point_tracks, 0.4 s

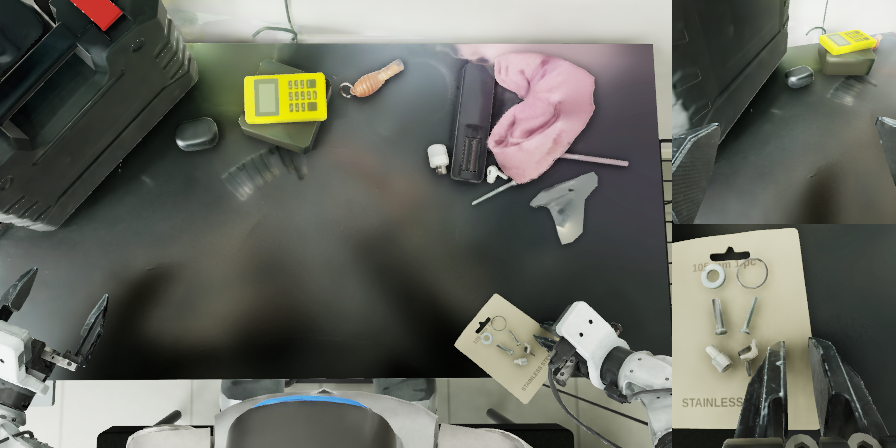R 276 146 860, -52 -22 82, 65 -72 22, 12. L -301 74 721, 35 -85 39, 94 35 -7, 82. Camera 881, 1 -12 -99
0: (623.3, 369.6, 0.761)
1: (536.2, 342.5, 0.857)
2: (549.9, 324.4, 0.864)
10: (8.5, 392.7, 0.675)
11: (108.3, 306.3, 0.717)
12: (25.6, 274.1, 0.725)

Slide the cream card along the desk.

0: (621.1, 371.9, 0.762)
1: (534.4, 343.4, 0.857)
2: (548.3, 325.7, 0.864)
10: (8.5, 392.7, 0.675)
11: (108.3, 306.3, 0.717)
12: (25.6, 274.0, 0.725)
